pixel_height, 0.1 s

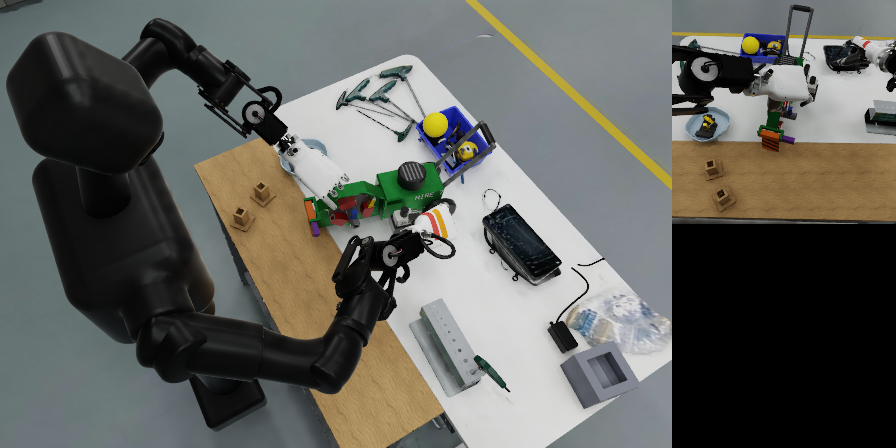R 201 1026 636, -15 48 86, 98 -6 20, 28, tips -40 127 185, -43 177 203, -47 126 145, -65 132 133, -87 137 128. L -21 1035 661, 13 98 -14, 66 -19 -73, 37, tips 36 103 196, 38 174 208, 41 119 149, 61 124 139, 84 127 136. Camera 1270, 0 86 50, 100 0 0

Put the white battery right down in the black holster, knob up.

done
